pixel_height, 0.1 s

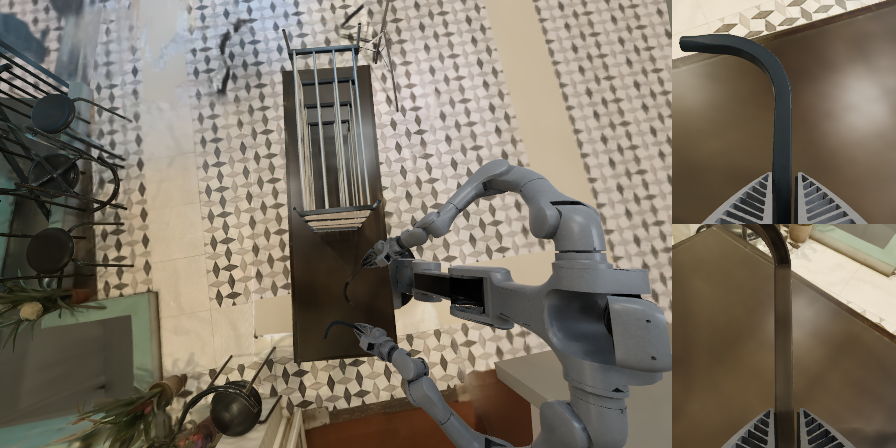R 134 1147 -35, -55 75 -37, -67 -14 73, 13. L 98 1149 -325, -48 86 15, 28 -1 96, 13. Camera 1399, 0 99 14, 100 0 0

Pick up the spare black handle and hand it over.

R370259308494481511487 L357328250500500500487
